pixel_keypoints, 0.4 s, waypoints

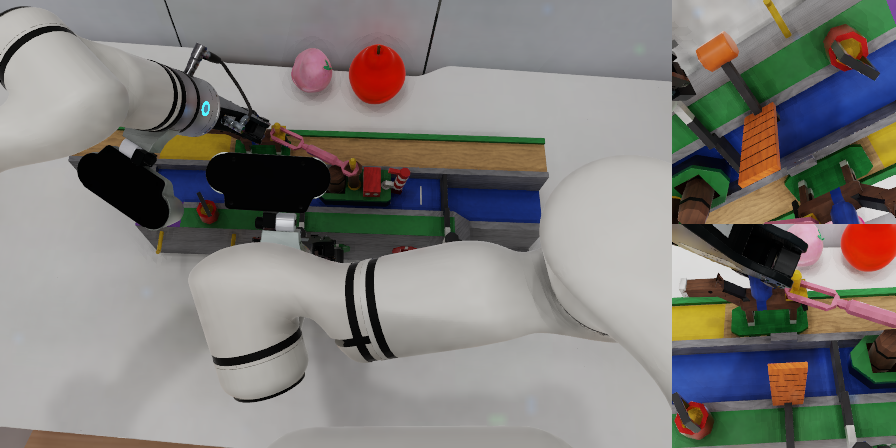R -44 20 682, 2 -13 99, 100 3 -2, 31. L -100 -123 692, 27 -8 96, -85 -49 20, 18. Camera 771, 0 -38 -93

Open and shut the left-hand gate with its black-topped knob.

R453552499444521498482523499 L368327500409339498426354501
